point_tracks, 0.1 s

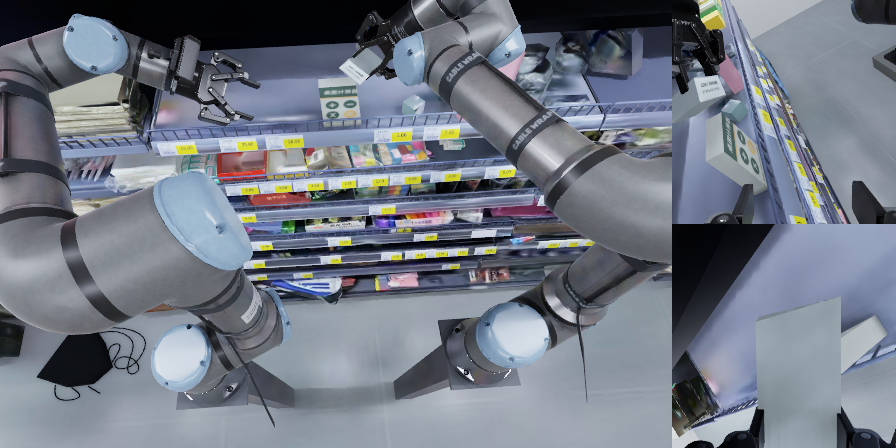R 58 -351 840, -64 26 72, 63 72 30, 49. L -174 -257 798, 86 20 47, -19 98 -8, 69. Camera 764, -1 -46 -89
0: (403.9, 31.8, 0.753)
1: (352.6, 52.4, 0.829)
2: (371.5, 78.6, 0.850)
10: (194.5, 80.0, 0.741)
11: (249.1, 122.1, 0.795)
12: (257.7, 82.0, 0.802)

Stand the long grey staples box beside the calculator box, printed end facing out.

0: (412.3, 43.5, 0.784)
1: (378.5, 78.0, 0.885)
2: (389.0, 84.4, 0.891)
10: (194.5, 80.2, 0.742)
11: (249.1, 122.2, 0.795)
12: (257.7, 82.3, 0.802)
